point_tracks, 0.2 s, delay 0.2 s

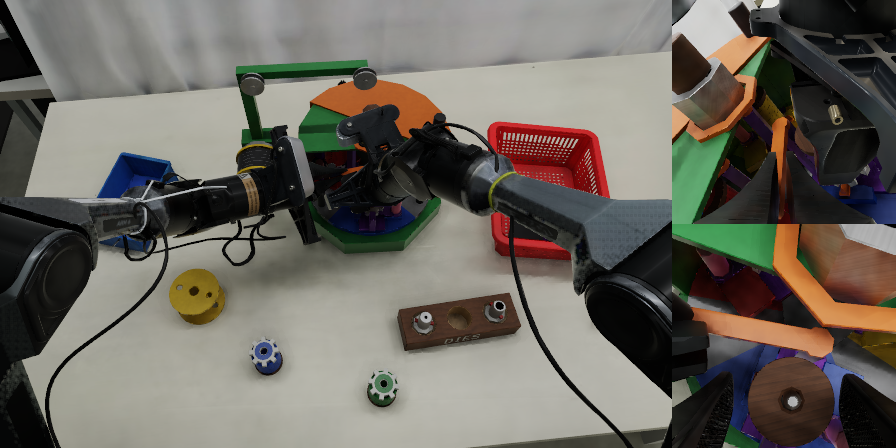R 53 -52 739, -18 7 98, 93 -32 19, 55. L 2 -68 718, 83 -23 51, 29 96 -2, 0. Camera 716, -2 -51 -86
0: (396.1, 174.7, 0.621)
1: (348.5, 196.1, 0.731)
2: (395.0, 180.7, 0.746)
10: (261.5, 193.1, 0.656)
11: (339.3, 182.8, 0.717)
12: (335.3, 169.4, 0.718)

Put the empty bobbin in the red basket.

0: (396.2, 174.5, 0.621)
1: (355.6, 193.6, 0.734)
2: (388.1, 182.9, 0.744)
10: (261.5, 193.0, 0.656)
11: (339.4, 182.9, 0.717)
12: (335.4, 169.5, 0.718)
